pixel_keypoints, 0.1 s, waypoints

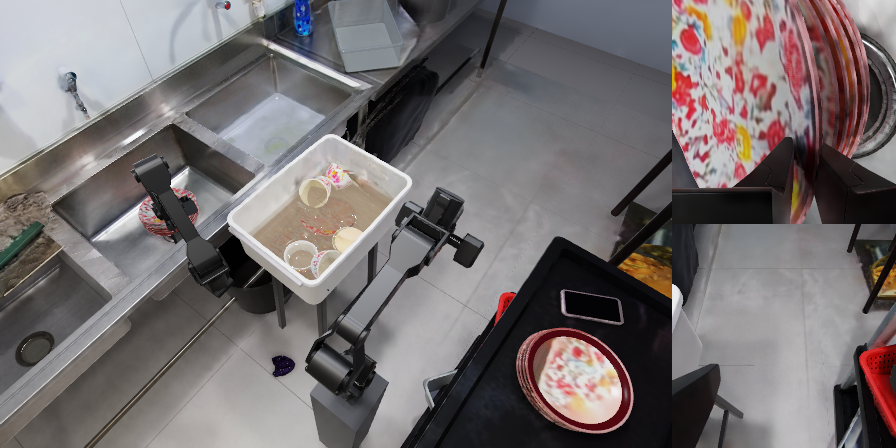R 249 13 941, 46 -12 88, 79 50 -35, 86. L -585 -16 1476, -34 11 94, 44 89 5, 5. Camera 1062, 0 -57 -82

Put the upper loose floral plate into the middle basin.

R595520499588491499629526499 L338489503341503503336489503
